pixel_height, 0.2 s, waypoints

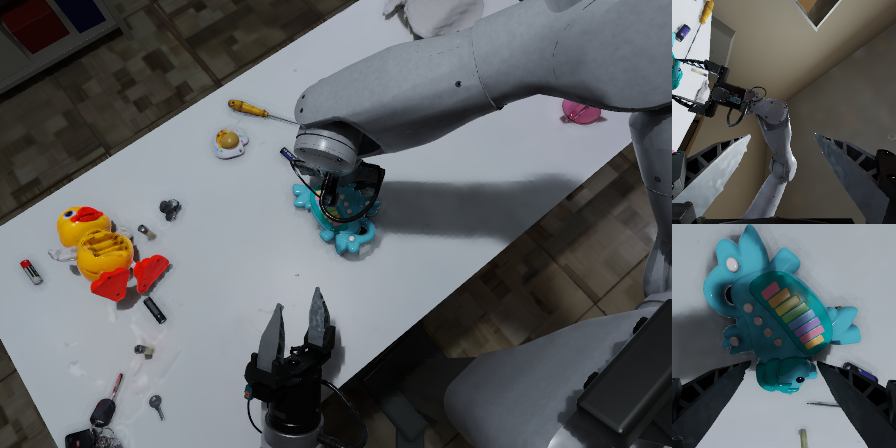R 14 712 309, 5 99 14, -96 1 28, 79. L -39 533 68, 8 -44 89, -49 -80 -35, 81. Camera 747, 0 95 31, 100 0 0

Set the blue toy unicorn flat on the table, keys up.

R343179051500500501501 L304304213500500500501
